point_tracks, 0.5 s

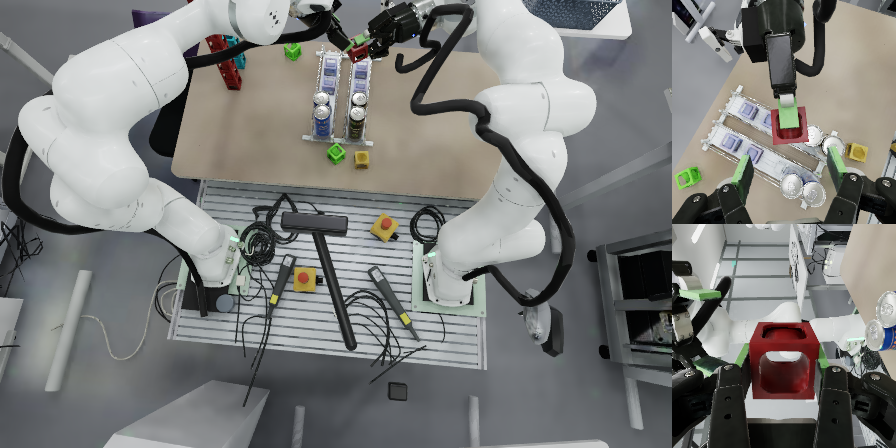R 62 -481 901, -90 44 -4, 7 23 97, 45. L 18 -480 839, 51 -2 86, 43 87 -23, 74. Camera 1042, 1 -26 -96
0: (397.7, 29.9, 0.905)
1: (358.5, 38.8, 0.869)
2: (358.7, 56.7, 0.932)
10: (316.8, 10.2, 0.735)
11: (351.3, 49.5, 0.828)
12: (335.2, 22.1, 0.850)

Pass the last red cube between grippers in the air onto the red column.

0: (397.8, 29.5, 0.906)
1: (358.6, 44.1, 0.889)
2: (358.7, 51.0, 0.914)
10: (322.3, 16.1, 0.753)
11: (355.5, 53.8, 0.845)
12: (339.7, 27.0, 0.867)
